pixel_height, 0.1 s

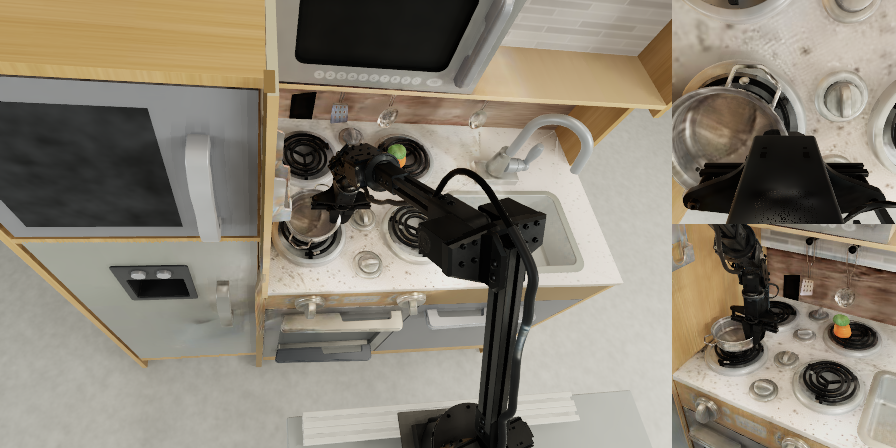R 106 639 381, 0 100 2, 99 0 10, 8. Camera 767, 14 86 49, 99 -16 0

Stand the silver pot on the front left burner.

R336218117501500499492
